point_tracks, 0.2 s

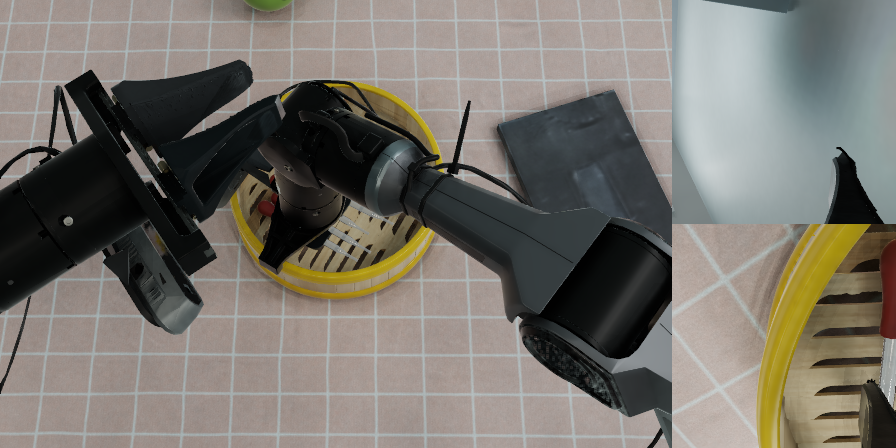R -24 4 871, 0 35 94, 53 -80 29, 14. L -54 -70 503, 82 -55 15, -55 -70 47, 28. Camera 865, -2 -35 -94
0: (308.7, 181.3, 0.758)
1: (302.9, 242.2, 0.866)
2: (321.2, 214.9, 0.876)
10: (60.9, 216.5, 0.485)
11: (222.1, 76.5, 0.514)
12: (264.0, 129.7, 0.491)

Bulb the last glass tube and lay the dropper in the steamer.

0: (308.8, 180.5, 0.760)
1: (300.1, 242.1, 0.867)
2: (321.8, 210.0, 0.879)
10: (60.9, 216.5, 0.485)
11: (221.7, 75.9, 0.514)
12: (264.5, 130.2, 0.491)
